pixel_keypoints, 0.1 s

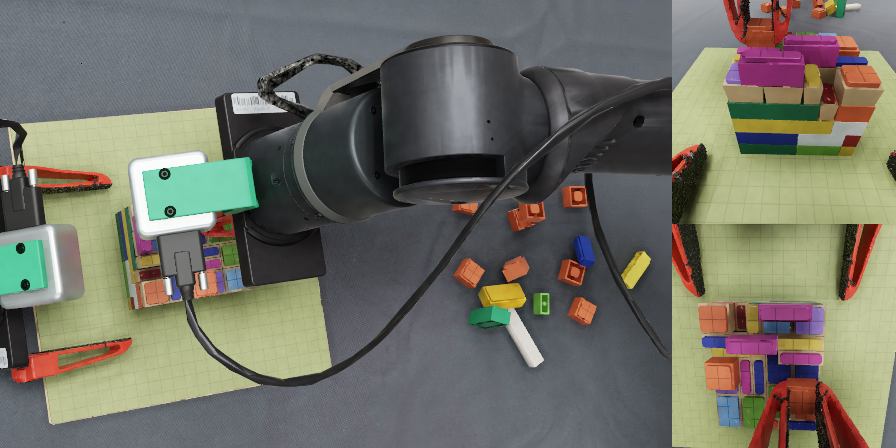R -73 -9 672, -57 14 81, -16 -99 6, 14. L -153 26 692, 72 -6 69, 14 99 -6, 98. Camera 704, 39 -11 -91

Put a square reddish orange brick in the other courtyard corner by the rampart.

R486432497380503498376457497 L109598507272702507247434507
